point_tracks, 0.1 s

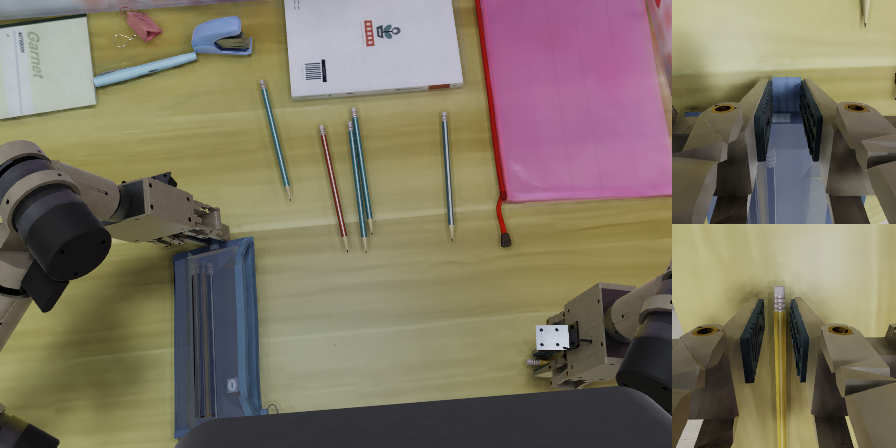R 252 166 879, -15 38 91, 6 -92 39, 16. L -153 13 908, 39 18 90, 91 -21 -35, 17. Camera 901, 0 -34 -94
0: (591.9, 338.4, 0.770)
1: (546.0, 376.8, 0.872)
2: (544.6, 347.1, 0.886)
10: (153.3, 215.9, 0.800)
11: (225.4, 231.5, 0.902)
12: (200.3, 237.6, 0.914)

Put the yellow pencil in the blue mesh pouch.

0: (592.1, 338.3, 0.770)
1: (545.9, 370.1, 0.875)
2: (545.1, 353.7, 0.883)
10: (153.5, 215.8, 0.800)
11: (219.7, 232.8, 0.904)
12: (206.0, 236.2, 0.911)
